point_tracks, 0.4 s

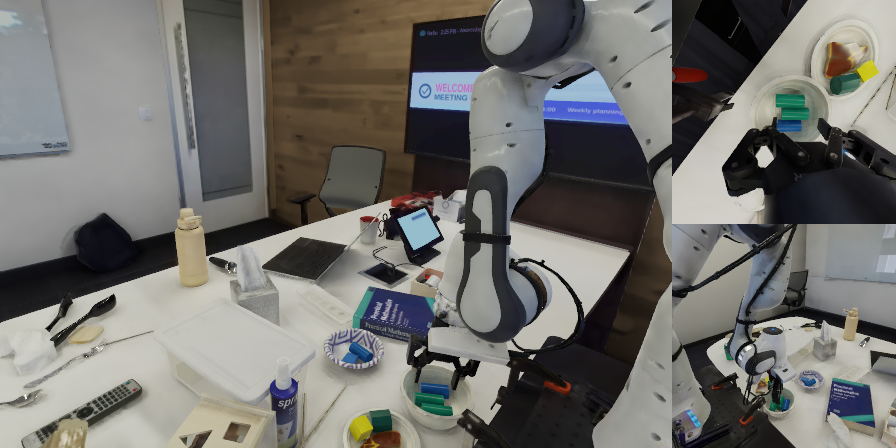R 206 331 779, -14 93 35, -98 -17 6, 74. Camera 645, 3 -94 -34
0: (448.6, 335.2, 0.737)
1: (457.2, 386.8, 0.776)
2: (412.3, 378.1, 0.782)

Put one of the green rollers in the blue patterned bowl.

0: (440.8, 344.2, 0.745)
1: (453.5, 394.3, 0.783)
2: (408.5, 387.7, 0.790)
